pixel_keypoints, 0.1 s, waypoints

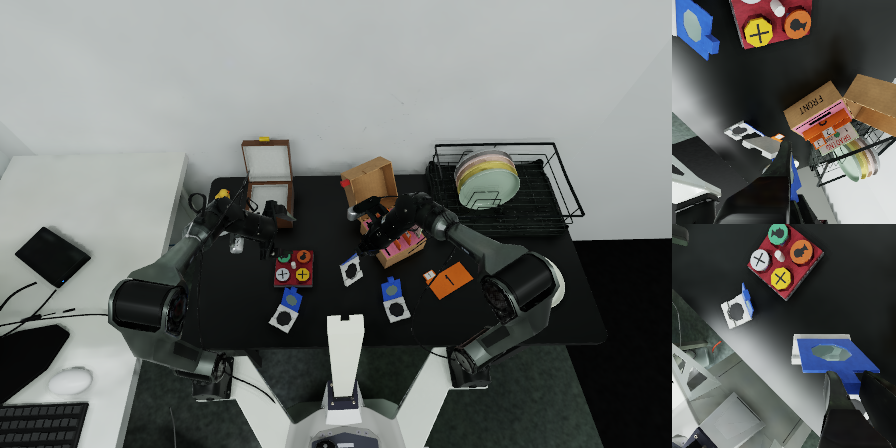R 71 64 943, -41 45 80, 72 -38 58, 15. L -121 29 954, 57 21 79, 7 -98 21, 77. Camera 1078, -1 -51 -86

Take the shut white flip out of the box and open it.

R552516522525550523532549511 L417503501454489501451549499
